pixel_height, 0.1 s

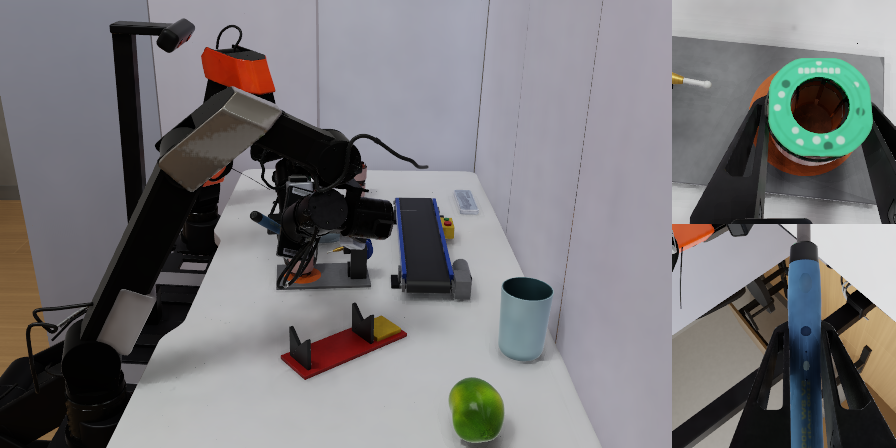R -83 443 997, -36 52 78, -14 79 -59, 15. L -63 538 1091, 11 60 -79, -99 -2 -16, 43. Camera 573, 0 40 92, 100 0 0

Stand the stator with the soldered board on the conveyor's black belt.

R284232130500500500485 L302252051498492498489
